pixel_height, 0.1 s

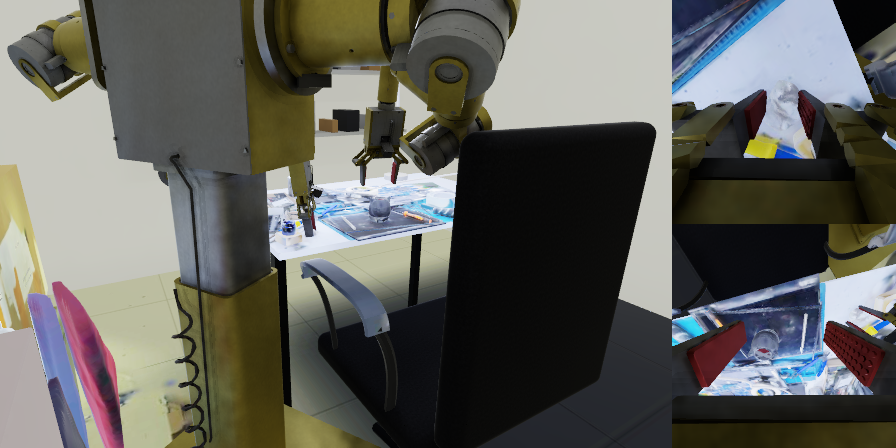R 114 235 1094, -5 98 20, -97 0 -25, 79. L -72 365 1088, 14 99 -1, -11 0 -99, 34. Camera 384, 0 31 95, 100 0 0

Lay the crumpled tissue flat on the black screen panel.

R378183148500500500501 L312220043500499499496
